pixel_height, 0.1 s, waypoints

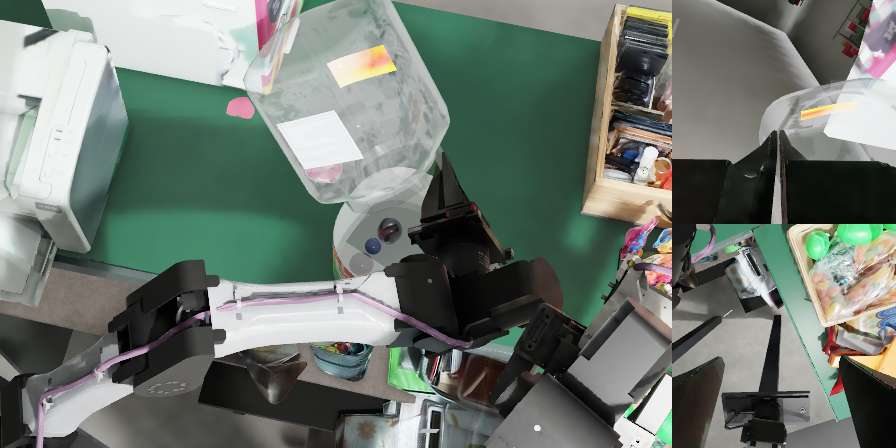R 215 1007 249, 29 86 43, 84 -1 -54, 87. L 120 1082 535, 4 23 97, -88 46 -8, 1. Camera 1336, 0 92 40, 100 0 0

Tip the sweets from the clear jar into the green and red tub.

R569409329 L424159254485500475499
